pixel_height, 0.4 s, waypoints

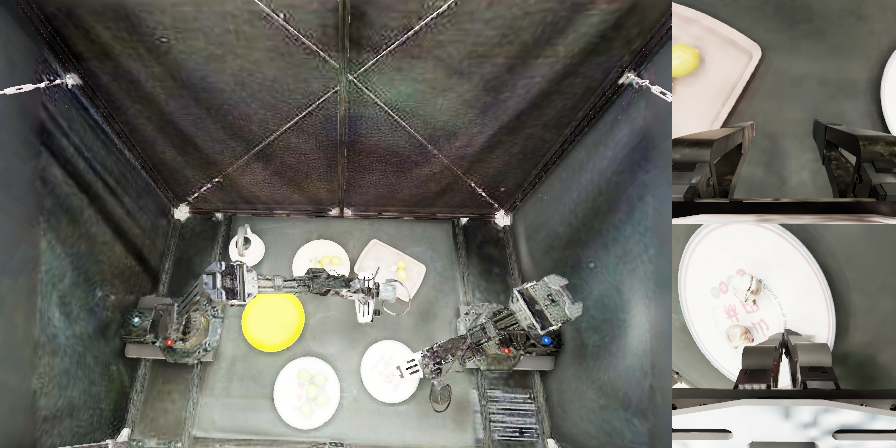R 208 1235 124, -37 92 -15, 86 40 33, 0. L 137 1194 316, 56 83 -2, -5 1 -100, 49. Camera 1252, 0 89 45, 100 0 0

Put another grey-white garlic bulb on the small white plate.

R408370011501500497500 L375264067499507499501
